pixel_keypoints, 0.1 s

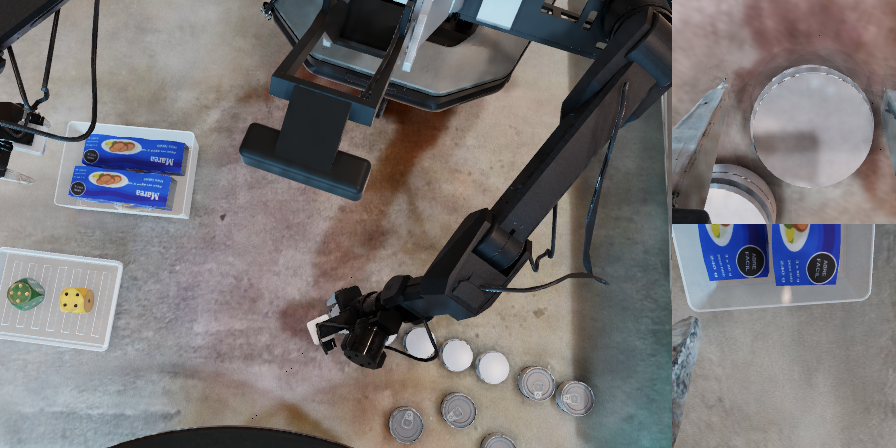R -525 -127 975, 30 20 93, -16 97 -16, 93. L 9 193 1098, -39 32 86, -38 -91 16, 78. Camera 1144, 0 -17 -99

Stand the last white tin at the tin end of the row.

R144354500209345500194440500 L533629501496607502516681502
